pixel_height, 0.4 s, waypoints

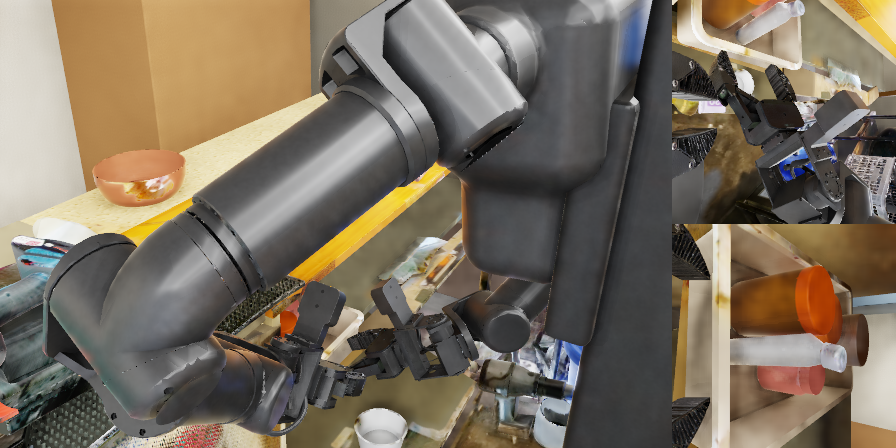R -6 766 973, -75 48 45, 51 0 86, 99. L 15 661 799, 38 58 72, 86 6 -50, 25. Camera 804, 0 45 89, 100 0 0

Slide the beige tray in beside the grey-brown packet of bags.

R324354041500501501498 L346377143500500500501
